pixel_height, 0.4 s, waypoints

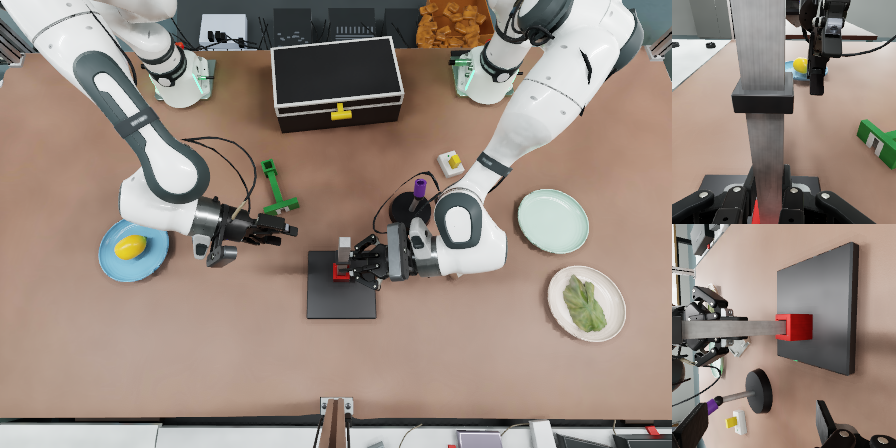R -125 764 231, 82 57 -6, -57 82 -1, 89. L 10 796 169, -91 42 0, 0 0 100, 23. Camera 943, -1 94 33, 100 1 0

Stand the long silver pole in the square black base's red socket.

R289237179500500500500 L345265143500500500482
